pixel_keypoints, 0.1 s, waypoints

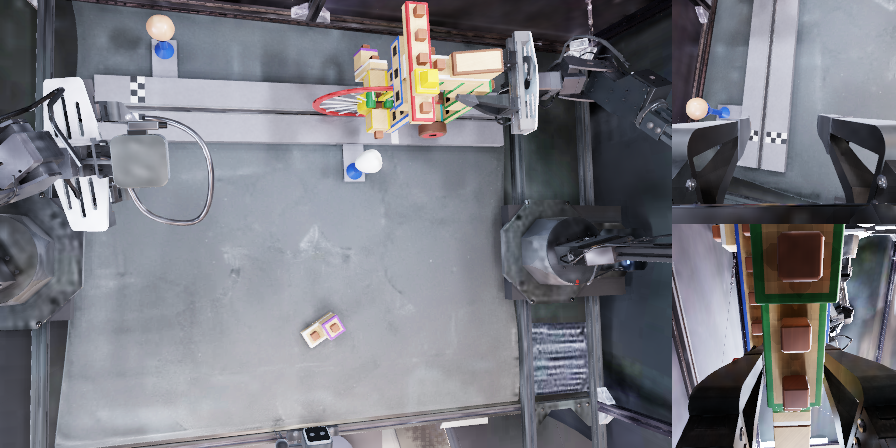R 191 -212 747, -100 6 -6, 6 100 -6, 31. L -239 -92 587, 26 -25 93, 5 97 24, 50. Camera 870, 27 -7 -96

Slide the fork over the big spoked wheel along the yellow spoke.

R699285511622279510624299513 L221404500304432501295338499
